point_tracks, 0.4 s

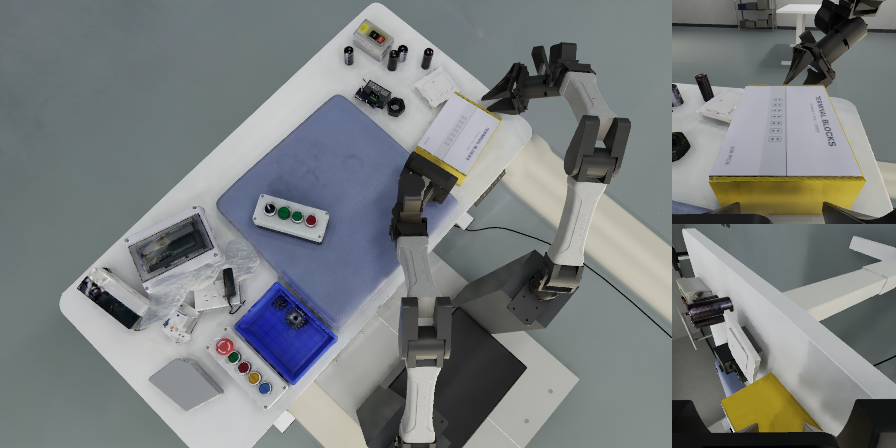R 402 -317 1359, -79 -6 61, 50 52 69, 39. L 245 -134 1299, 52 -71 48, 84 54 -12, 73. Camera 1292, 0 -24 -97
0: (535.1, 99.9, 1.286)
1: (485.1, 96.0, 1.339)
2: (491.7, 111.5, 1.380)
10: (411.5, 203.6, 1.242)
11: (449.1, 180.6, 1.293)
12: (417.2, 161.2, 1.305)

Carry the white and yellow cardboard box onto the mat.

0: (535.0, 98.4, 1.282)
1: (485.0, 93.2, 1.333)
2: (491.3, 108.4, 1.376)
10: (411.1, 205.1, 1.252)
11: (448.6, 183.0, 1.305)
12: (417.1, 163.6, 1.317)
